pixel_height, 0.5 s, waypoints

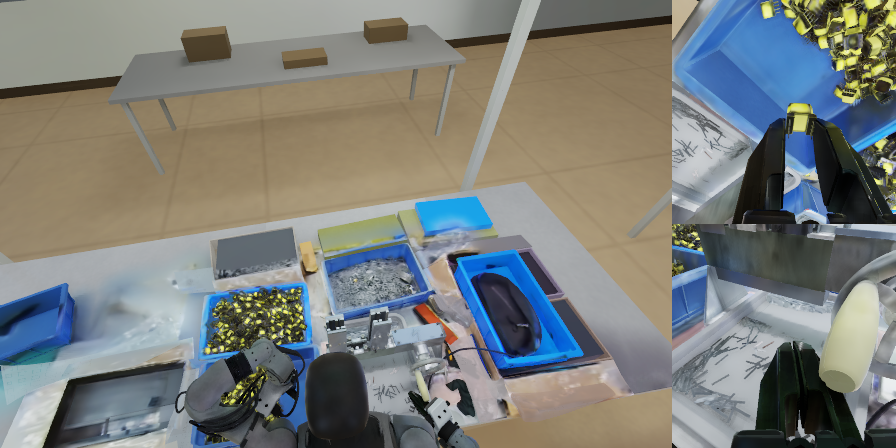R 176 985 252, -60 21 77, 79 0 62, 0. L -161 929 262, -5 100 4, -82 -6 57, 17. Camera 1100, -3 74 67, 100 3 0

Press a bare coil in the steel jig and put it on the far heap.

R412395115500500500500 L334377193513576509493
